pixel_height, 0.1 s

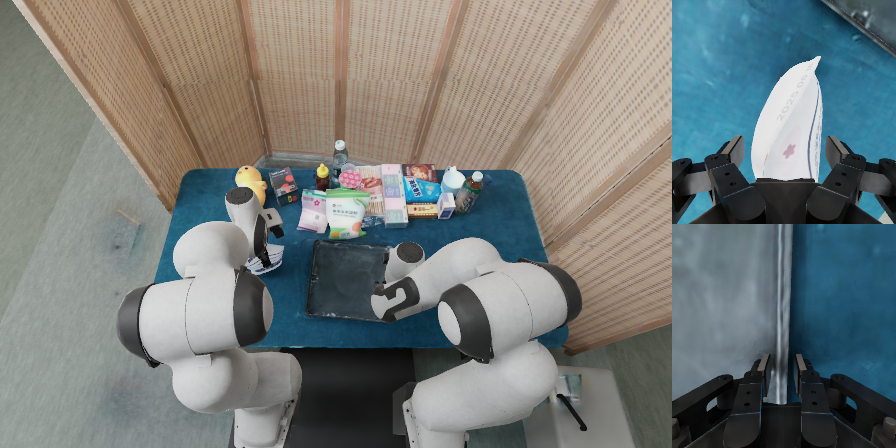R 200 1165 408, 0 100 0, 100 0 -7, 22. L -233 1071 510, 1 100 -3, 47 -3 -88, 73. Camera 1193, 1 86 51, 100 -1 0

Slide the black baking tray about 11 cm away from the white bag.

R391294028500501500539 L262255122500500500459
